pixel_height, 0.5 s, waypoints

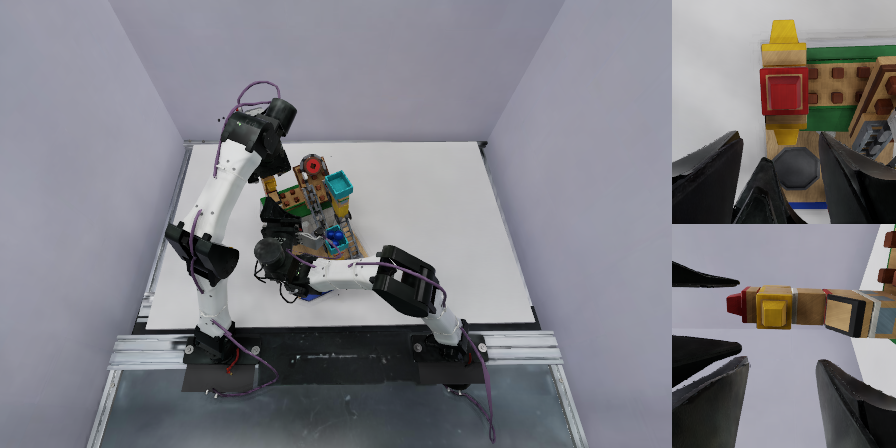R -156 729 483, 5 1 100, 2 100 -1, 46. L -173 677 553, -26 82 50, 90 2 43, 56. Camera 950, 1 86 51, 100 -1 0

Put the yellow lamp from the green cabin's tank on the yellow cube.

R274207229501502502499 L265168300509498498501
